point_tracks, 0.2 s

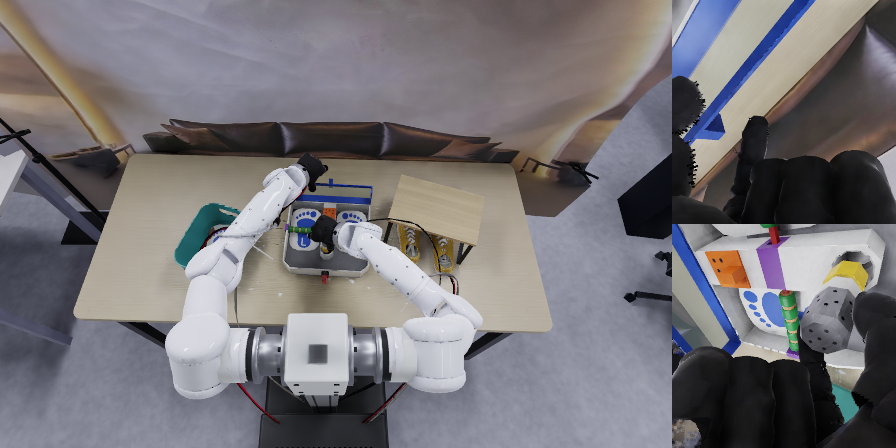R -36 56 1289, -3 49 87, 58 72 -39, 27, tips -43 -127 196, -22 -158 195, -42 -128 96, -29 -131 86, -8 -124 84. L -80 -152 1359, 14 46 88, 26 -87 42, 39, tips -23 127 202, -14 172 189, -28 134 93, -16 135 89, 2 128 78. Camera 1279, 1 -49 -87
0: (325.4, 223.0, 1.184)
1: (321.3, 235.7, 1.298)
2: (329.3, 246.1, 1.280)
3: (-0.043, -0.127, 0.196)
4: (-0.022, -0.158, 0.195)
5: (-0.042, -0.128, 0.096)
6: (-0.029, -0.131, 0.086)
7: (-0.008, -0.124, 0.084)
10: (306.2, 160.1, 1.253)
11: (315.7, 173.9, 1.371)
12: (310.8, 187.8, 1.346)
13: (-0.023, 0.127, 0.202)
14: (-0.014, 0.172, 0.189)
15: (-0.028, 0.134, 0.093)
16: (-0.016, 0.135, 0.089)
17: (0.002, 0.128, 0.078)

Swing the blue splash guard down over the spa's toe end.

0: (325.6, 224.5, 1.191)
1: (324.0, 240.0, 1.299)
2: (327.3, 244.4, 1.292)
4: (-0.022, -0.159, 0.195)
7: (-0.008, -0.124, 0.083)
10: (306.3, 160.1, 1.253)
11: (315.8, 173.6, 1.371)
12: (310.8, 188.1, 1.346)
